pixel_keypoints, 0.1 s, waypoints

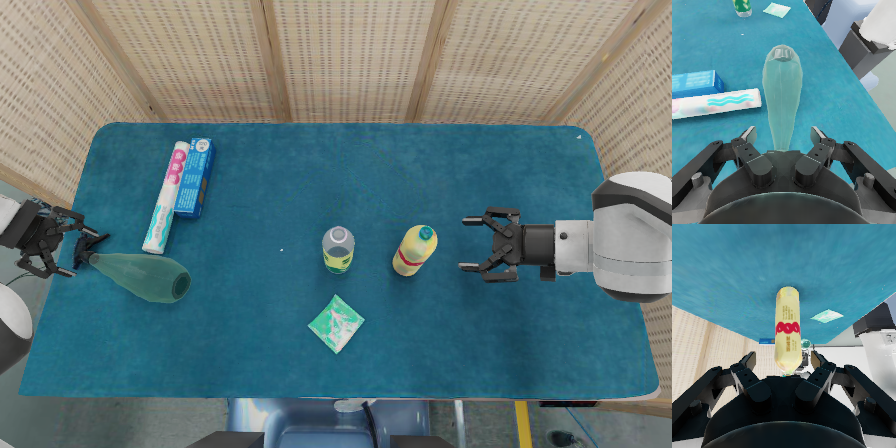R 255 38 743, -86 0 52, -20 92 -33, 85. L -557 67 826, 54 47 70, -29 88 -37, 85. Camera 890, 0 -36 -93

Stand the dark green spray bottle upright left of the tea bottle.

R696533491630495497626574490 L190507508239576508263511505
